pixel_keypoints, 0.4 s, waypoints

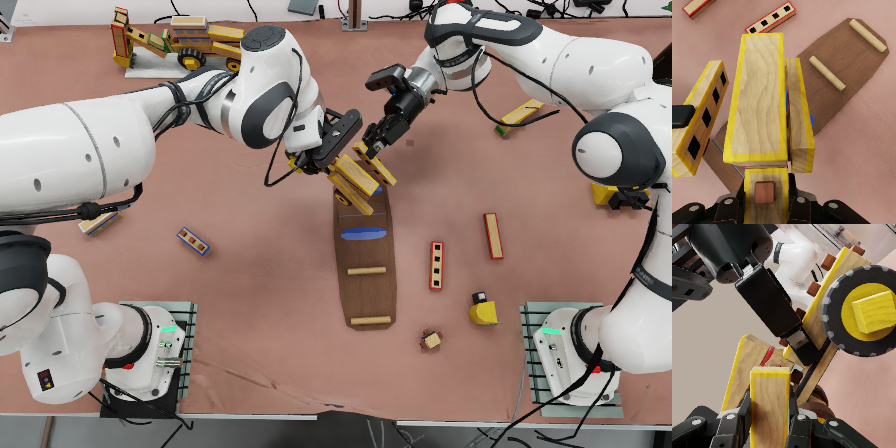R 69 -157 895, -60 77 -21, -46 -12 88, 32. L -12 -133 897, 28 41 87, -63 76 -16, 32. Camera 1057, -3 -31 -95

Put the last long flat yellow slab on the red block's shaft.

R557346495528404513524404483 L477363499491417502497407497
